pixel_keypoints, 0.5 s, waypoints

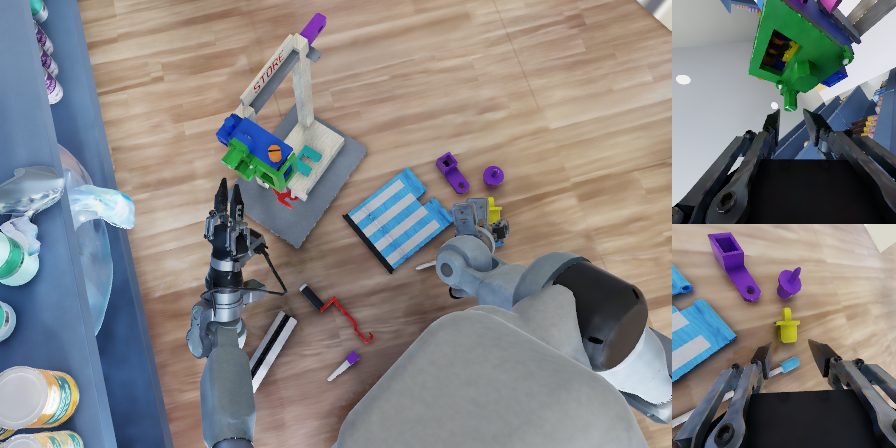R 338 -3 1428, 38 -24 89, 91 -10 -41, 51. L -180 -63 1110, 12 -91 -39, -71 -35 61, 33. Camera 1433, 0 -27 -96

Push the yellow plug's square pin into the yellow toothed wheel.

R640511533640493528668488527 L391540500387439499403452501
